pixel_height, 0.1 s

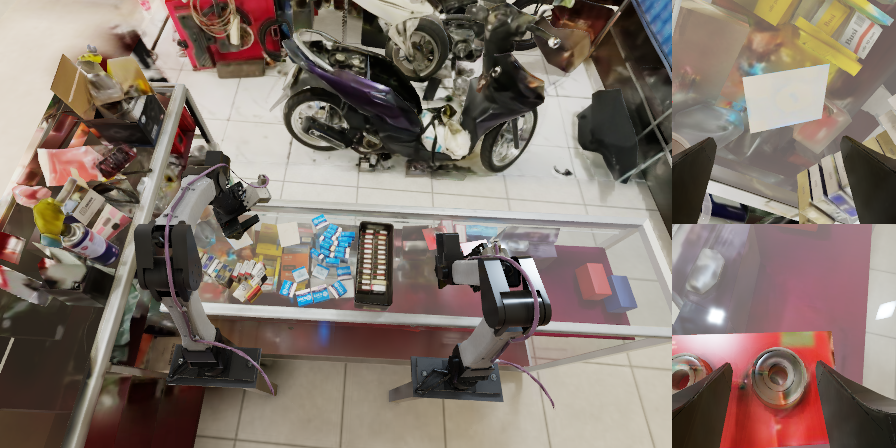R 462 970 369, 94 28 18, 19 1 -98, 58. L -284 920 492, 23 97 12, 45 1 -89, 87. Camera 1003, 1 88 47, 100 -1 0

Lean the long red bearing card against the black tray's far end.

R491273025498500502499 L234224083
